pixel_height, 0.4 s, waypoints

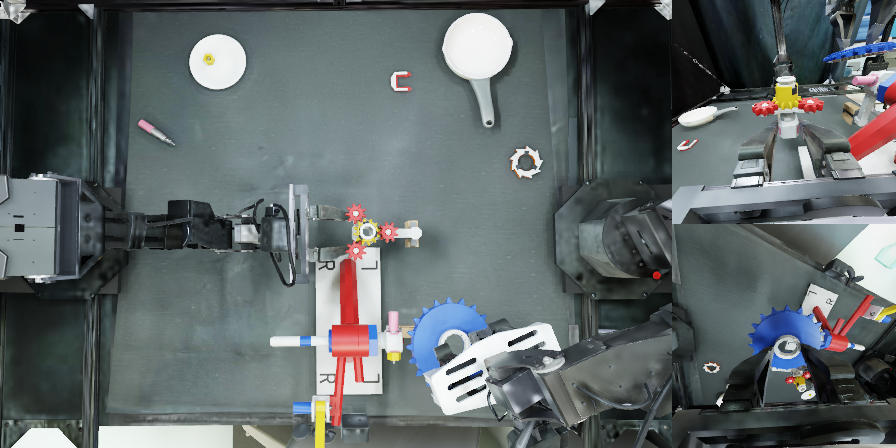R 152 622 -125, -15 99 -7, -93 -17 -34, 40. L 31 728 28, 100 -1 0, 0 0 -100, 28. Camera 832, -1 100 6, 100 1 0

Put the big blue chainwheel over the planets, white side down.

R393259233502541488495 L361233104500500500472
